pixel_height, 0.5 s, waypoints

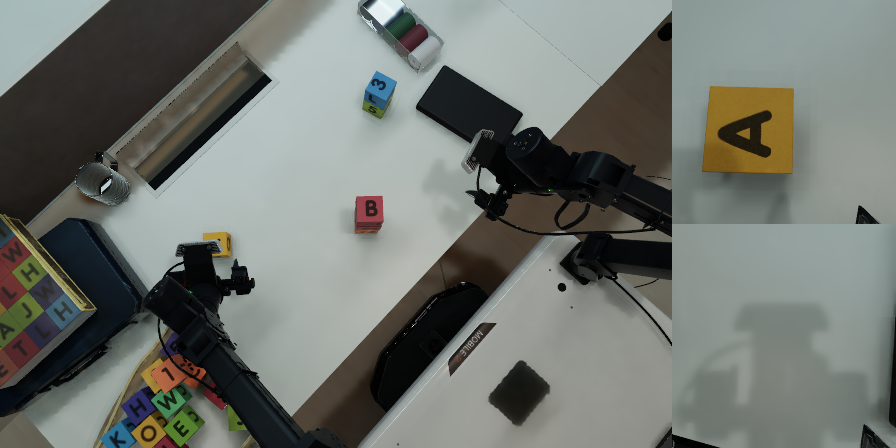R 280 911 238, -43 87 23, 48 0 88, 75. L -237 969 70, -4 79 62, 100 -1 8, 75. Camera 1059, 0 99 16, 100 0 0

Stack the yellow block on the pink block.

R481176147500500500501 L211267086501501499501
